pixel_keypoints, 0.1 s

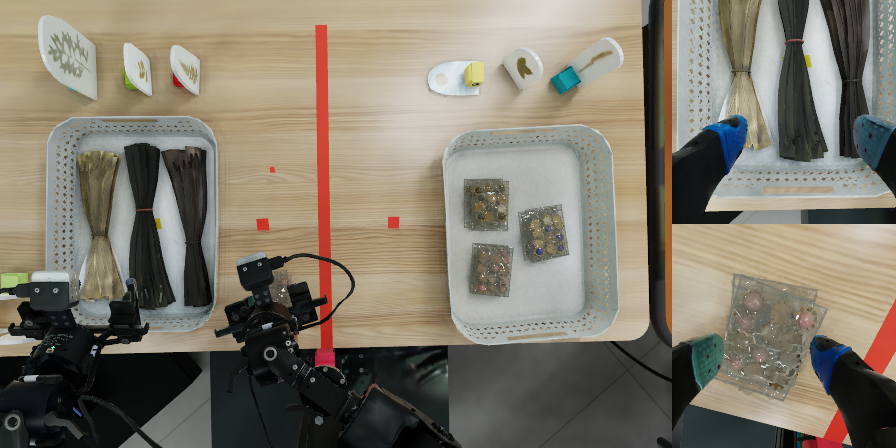R -103 115 824, -13 -22 97, 95 -30 6, 55. L -316 83 697, -1 -58 82, 100 0 1, 70. Camera 855, 1 0 -100

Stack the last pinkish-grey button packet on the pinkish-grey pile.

R439652499429610501449600498 L232693500302590500236591500
